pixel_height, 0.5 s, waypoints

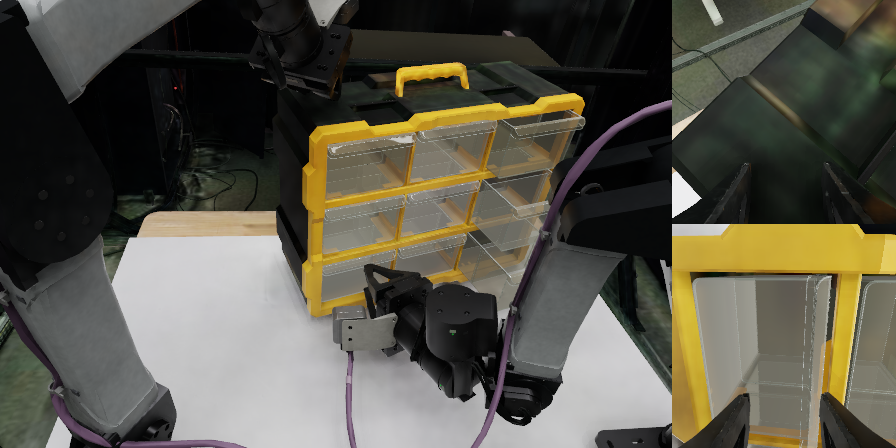R 73 470 474, -48 11 87, -6 -99 9, 36. L -9 228 567, 28 77 58, 90 0 -44, 36. Camera 554, 3 61 79, 100 -5 0

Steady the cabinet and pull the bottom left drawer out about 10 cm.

R373279090500500503499 L315104310491500505500
